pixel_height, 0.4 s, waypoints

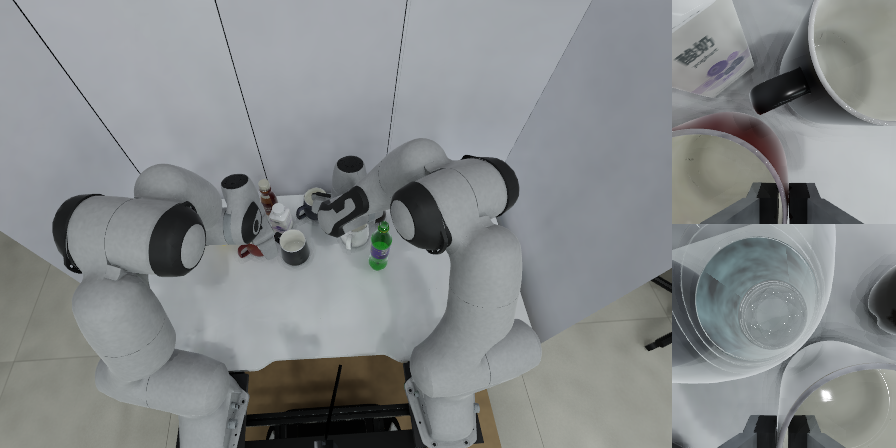R 0 1025 647, -7 100 1, 98 7 -20, 6. L -254 1026 567, 7 99 -10, 55 -12 -83, 6. Camera 1105, -2 85 53, 100 2 0

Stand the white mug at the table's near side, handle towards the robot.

R343217108500500500494 L258239108500500500494
